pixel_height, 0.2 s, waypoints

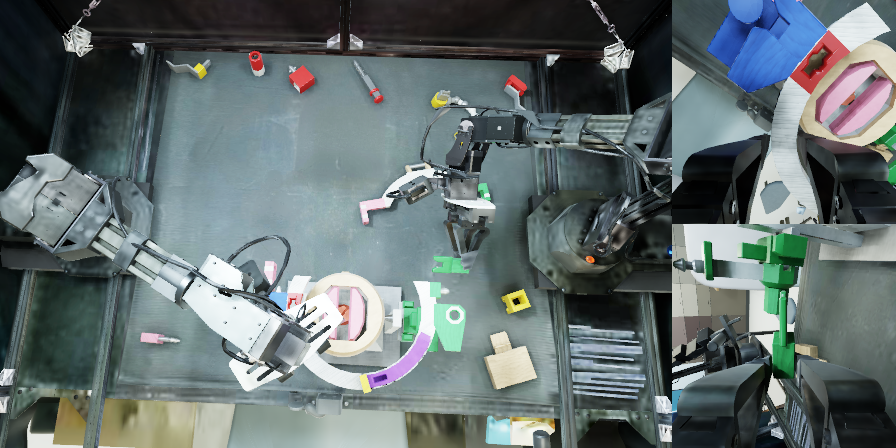R 211 852 172, -7 43 -90, -7 90 44, 15. L -49 765 24, 10 100 1, 80 -8 59, 22. Camera 1008, 0 96 27, 100 0 0

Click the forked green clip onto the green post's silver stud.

R495295193472500495485 L304352250499500499478
